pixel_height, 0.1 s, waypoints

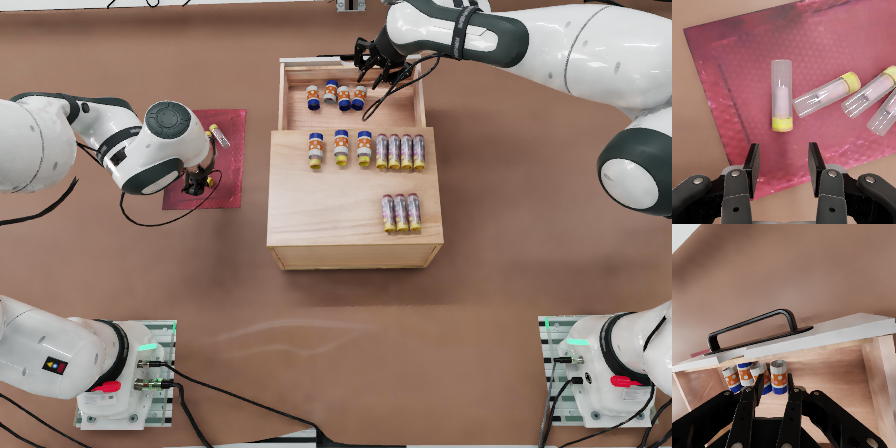R 50 864 635, -38 92 -2, 89 36 -29, 35. L -338 970 453, -14 97 18, 25 -14 96, 42. Camera 1046, -3 95 32, 100 3 0

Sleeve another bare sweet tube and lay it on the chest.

R369082182500499499501 L207175075499499501501
